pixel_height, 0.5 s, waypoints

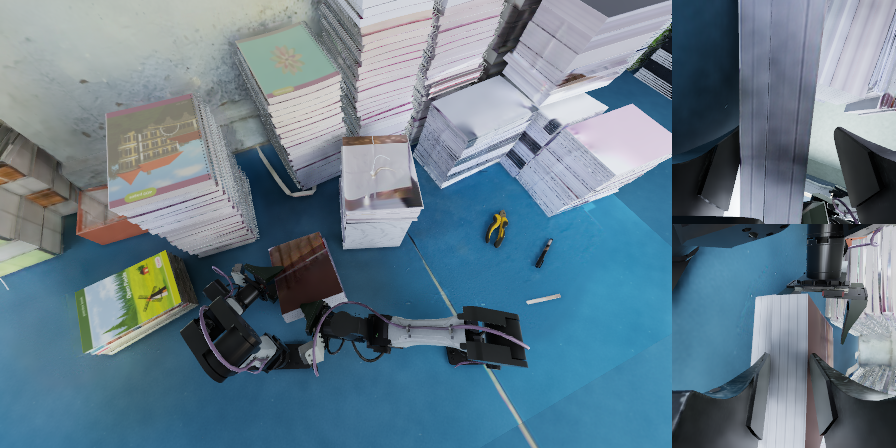R -107 810 118, -91 38 14, -25 -80 54, 38. L -200 856 241, 59 27 76, 0 -94 33, 86. Camera 921, -2 89 45, 100 2 0

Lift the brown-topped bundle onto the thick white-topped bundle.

R305313113500500501462 L284276058496500499501
